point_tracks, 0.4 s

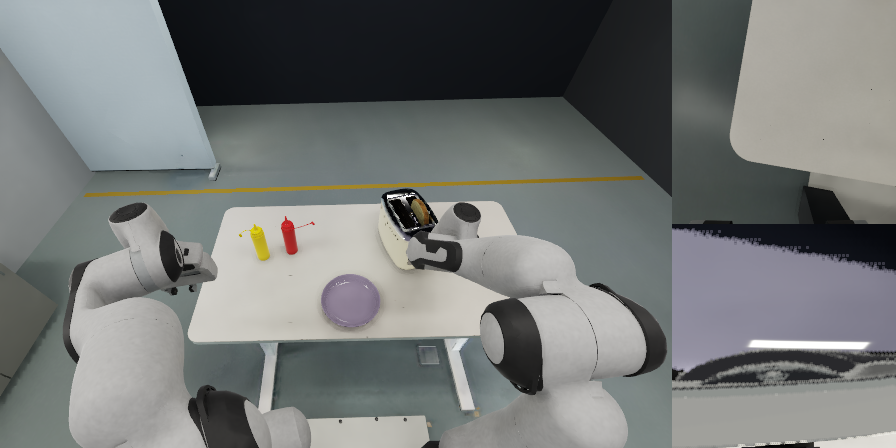R 319 102 1047, -5 47 88, 97 -20 16, 0. L -398 169 819, 2 68 73, 98 -15 11, 35. Camera 961, -2 -68 -74
0: (444.6, 239.1, 0.941)
1: (429.1, 255.2, 1.045)
2: (434.6, 253.9, 1.048)
10: (163.5, 261.7, 0.731)
11: (194.0, 287.4, 0.822)
12: (171.9, 291.1, 0.816)

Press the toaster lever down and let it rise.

0: (453.5, 213.8, 0.870)
1: (436.0, 234.1, 0.974)
2: (442.0, 232.7, 0.977)
10: (163.5, 261.7, 0.731)
11: (194.1, 287.4, 0.822)
12: (171.8, 291.1, 0.816)
